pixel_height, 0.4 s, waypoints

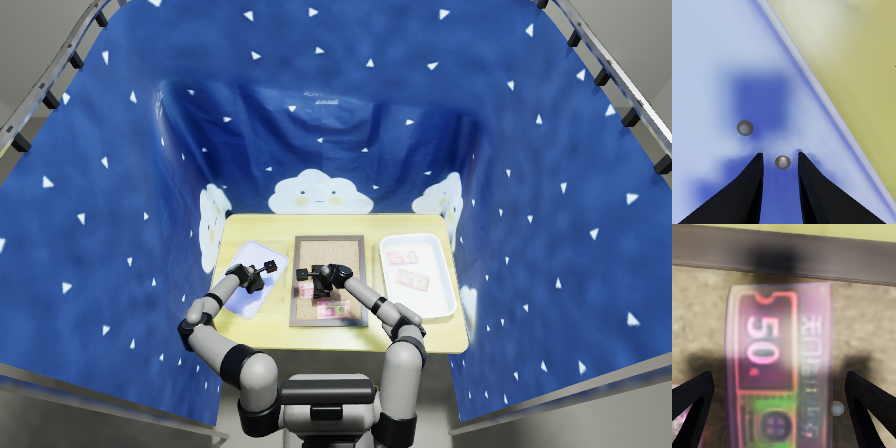R -99 1313 581, -42 90 -5, -11 1 99, 82. L -322 1323 591, 18 98 10, 48 0 -88, 22. Camera 1343, -1 83 56, 100 1 0

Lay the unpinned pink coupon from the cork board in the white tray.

R315287030500500500501 L258282050500500499501
